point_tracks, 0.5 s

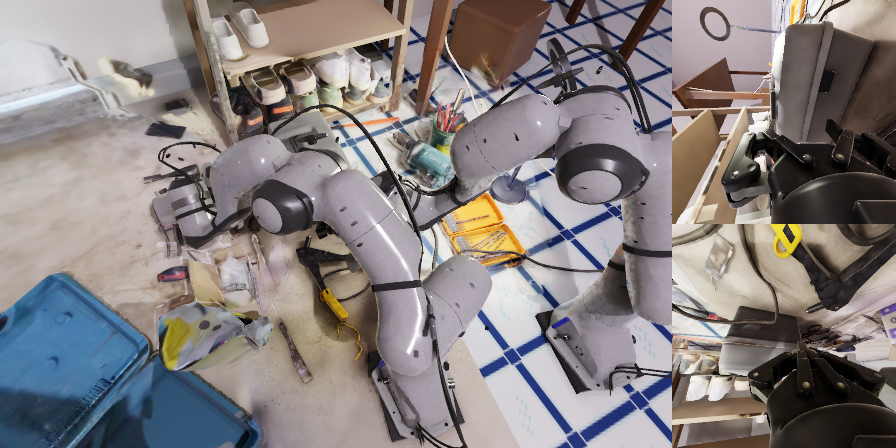R -35 -12 1162, -48 -11 87, -78 51 -37, 0. L -181 -146 1248, 82 -34 46, -14 65 74, 89. Camera 1056, 0 -58 -81
0: (345.4, 224.4, 1.058)
1: (326.3, 217.9, 1.166)
2: (320.6, 221.6, 1.158)
10: (236.8, 186.7, 1.193)
11: (273.9, 187.6, 1.288)
12: (275.1, 160.3, 1.207)

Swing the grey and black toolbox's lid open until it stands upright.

0: (333.5, 222.6, 1.114)
1: (316.5, 215.7, 1.221)
2: (310.9, 219.2, 1.214)
10: (236.7, 186.7, 1.193)
11: (273.8, 187.6, 1.288)
12: (275.1, 160.4, 1.207)
